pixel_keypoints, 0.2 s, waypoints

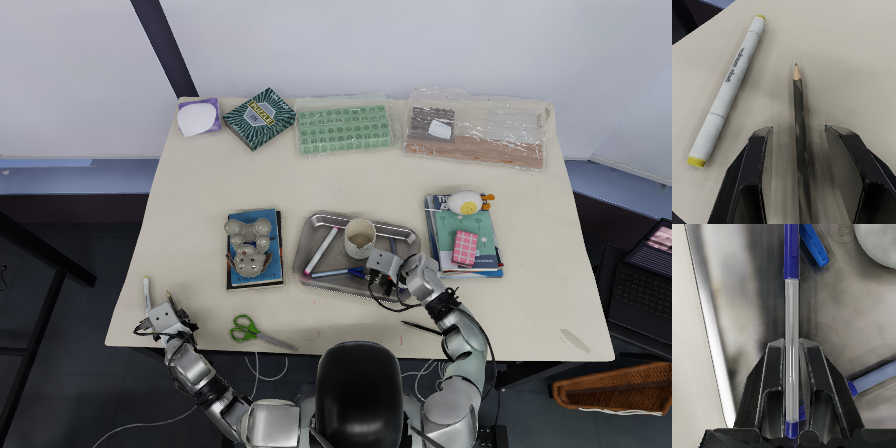R 114 142 1077, -42 27 87, 39 -81 44, 8. L -389 217 1050, -40 -37 84, 87 -45 21, 32. Camera 1052, -2 -45 -89

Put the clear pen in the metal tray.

R571571497540598493548568503 L344680506349629505332642507
